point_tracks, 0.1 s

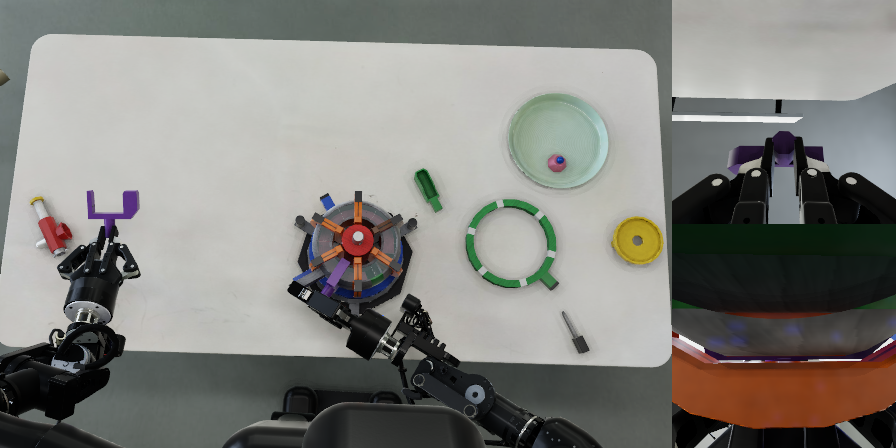R -64 110 1237, -85 -50 15, 4 22 97, 22. L -386 18 1263, 0 -76 65, -100 1 1, 17. Camera 1358, 0 -21 -98
0: (359.1, 328.0, 1.219)
1: (296.2, 288.3, 1.216)
2: (298.5, 291.7, 1.257)
10: (93.6, 292.3, 1.184)
11: (97.8, 234.6, 1.263)
12: (119.4, 234.4, 1.263)

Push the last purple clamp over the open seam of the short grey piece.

0: (359.1, 328.1, 1.219)
1: (296.8, 289.2, 1.227)
2: (297.9, 290.9, 1.246)
10: (99.7, 283.5, 1.181)
11: (111.1, 222.4, 1.252)
12: (122.9, 223.1, 1.252)
